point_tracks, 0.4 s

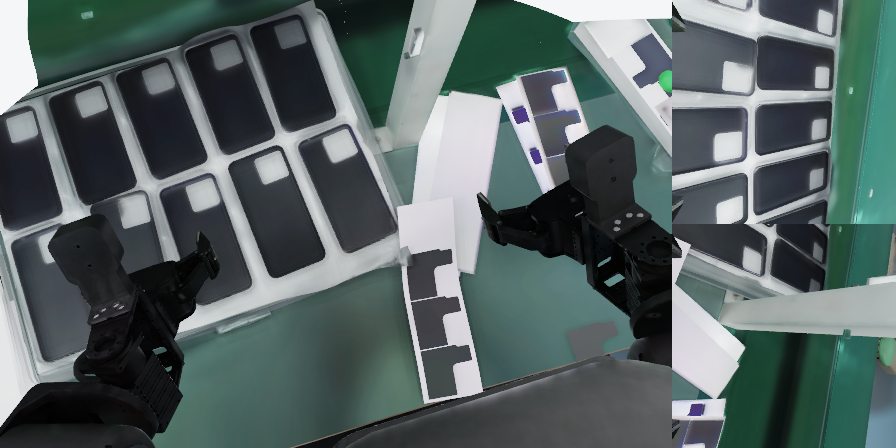R 206 -60 708, -36 -53 77, 87 -48 8, 107. L -208 31 726, -13 -50 85, 94 -33 -4, 107. Camera 865, 0 -23 -97
0: (586.9, 227.6, 0.616)
1: (468.6, 197.9, 0.703)
2: (563.5, 145.4, 0.714)
10: (145.1, 314.8, 0.623)
11: (209.2, 232.8, 0.723)
12: (107.7, 268.0, 0.728)

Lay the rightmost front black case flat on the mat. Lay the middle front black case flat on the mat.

0: (513.3, 254.9, 0.637)
1: (415.6, 222.8, 0.728)
2: (494.5, 180.7, 0.739)
10: (159.7, 275.4, 0.625)
11: (221.6, 222.1, 0.738)
12: (141.4, 261.3, 0.744)
